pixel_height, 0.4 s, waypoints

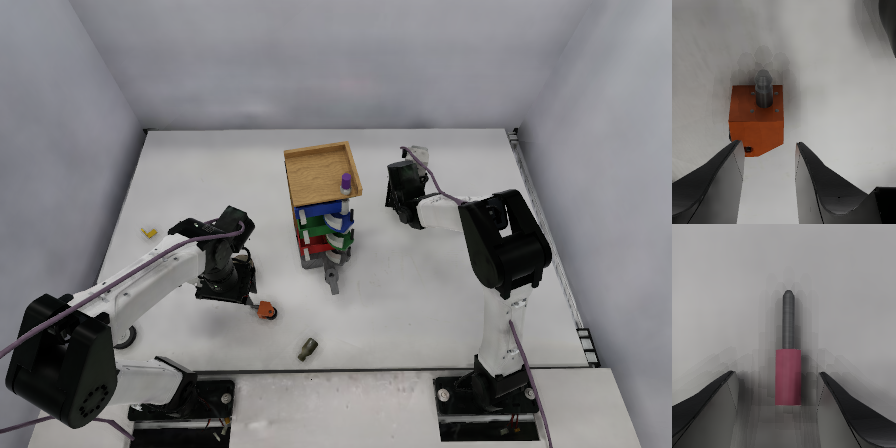R 188 833 605, 14 60 79, 98 0 -17, 39. L -180 783 300, -4 100 3, 14 -3 99, 26. Camera 852, 1 85 53, 100 -1 0

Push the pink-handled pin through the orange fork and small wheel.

R405203001496499498501 L248297069500500500501
